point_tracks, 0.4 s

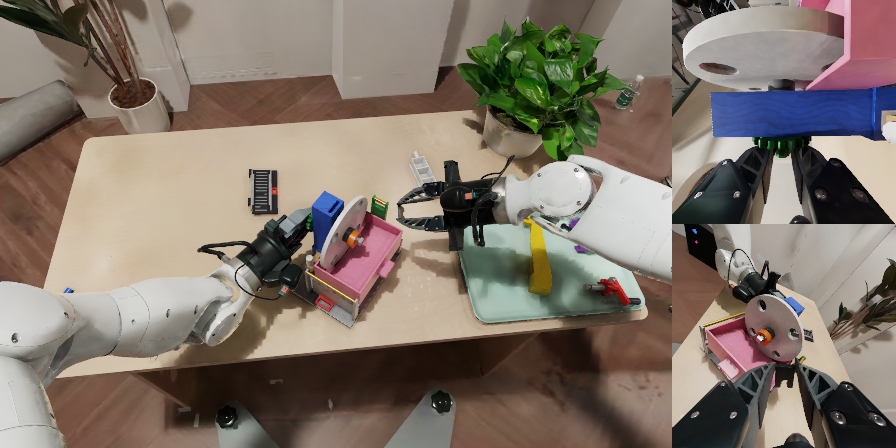R 125 -22 766, -81 10 58, -4 -99 12, 23. L -51 -19 825, 66 -64 40, -1 53 85, 16. Camera 816, 0 -53 -85
0: (474.9, 202.5, 0.696)
1: (407.7, 223.3, 0.763)
2: (406.3, 199.1, 0.768)
10: (262.9, 256.0, 0.777)
11: (309.3, 218.8, 0.840)
12: (308.5, 208.5, 0.810)

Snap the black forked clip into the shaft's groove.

0: (462.3, 220.1, 0.676)
1: (390.5, 221.9, 0.738)
2: (392.7, 210.8, 0.743)
10: (263.6, 256.6, 0.776)
11: (310.3, 217.4, 0.832)
12: (309.9, 211.6, 0.815)
